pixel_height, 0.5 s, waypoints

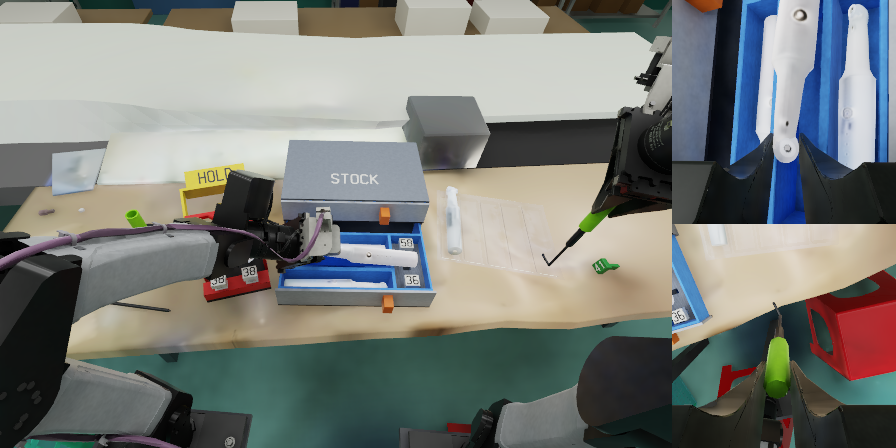R 350 315 300, 14 87 47, 96 0 -29, 17. L -15 538 375, 81 52 27, 4 41 -91, 18. Camera 628, 2 77 64, 100 -2 0

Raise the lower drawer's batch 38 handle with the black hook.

R608204313500500500483 L320252091500499500516
